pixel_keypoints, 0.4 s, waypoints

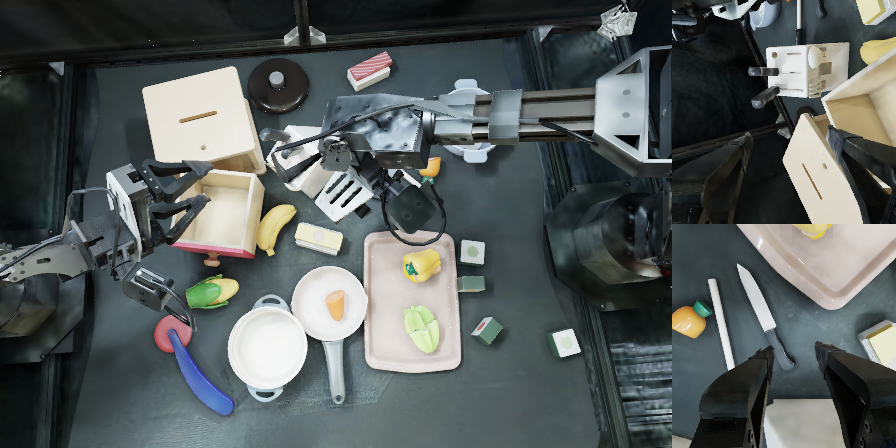R 62 -39 664, 27 33 91, -72 70 -5, 31. L -174 -50 561, 73 -40 55, -31 52 79, 60. Camera 714, 1 -24 -97

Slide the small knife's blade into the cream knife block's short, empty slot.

R508402521536425521525465517
